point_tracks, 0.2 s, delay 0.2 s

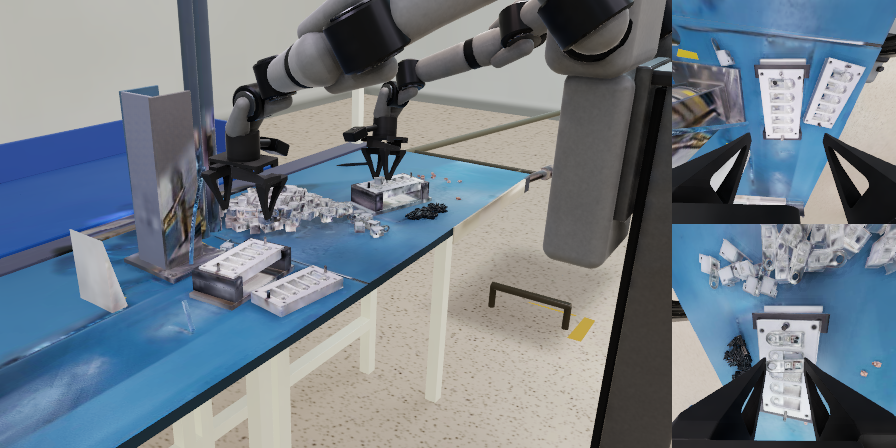R 109 -116 1564, -6 99 10, -59 -11 80, 44. L -156 -28 1141, -1 93 36, 86 19 -47, 89. Camera 537, 1 -93 -36
0: (385.1, 123.8, 1.552)
1: (390.8, 175.5, 1.538)
2: (373.4, 174.2, 1.589)
10: (242.8, 140.1, 1.098)
11: (271.8, 213.7, 1.116)
12: (221.1, 202.4, 1.167)

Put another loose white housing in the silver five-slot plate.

0: (386.2, 124.7, 1.550)
1: (389.4, 176.6, 1.544)
2: (374.8, 174.9, 1.585)
10: (242.7, 140.1, 1.098)
11: (271.7, 213.6, 1.116)
12: (221.2, 202.5, 1.167)
